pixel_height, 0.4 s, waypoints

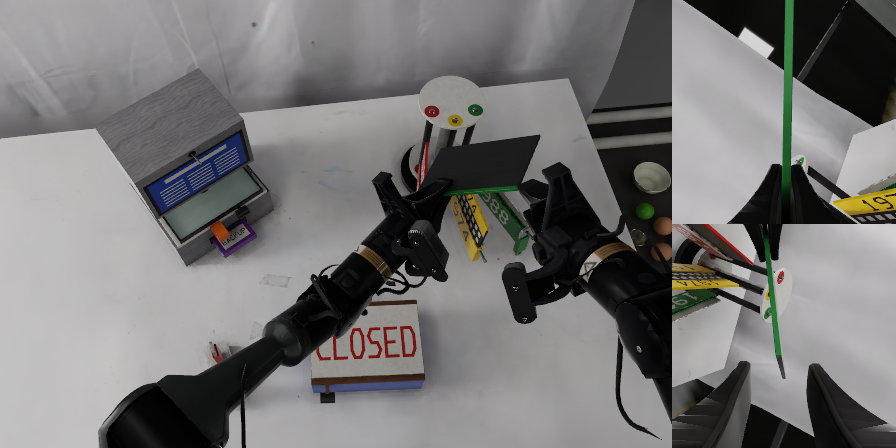R 213 581 337, -23 51 83, -34 -84 42, 31. L 128 663 408, 68 -5 73, 47 80 -38, 4. Camera 944, -2 88 47, 100 2 0

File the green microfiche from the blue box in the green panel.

R528201361500491485501 L443189281500500500496
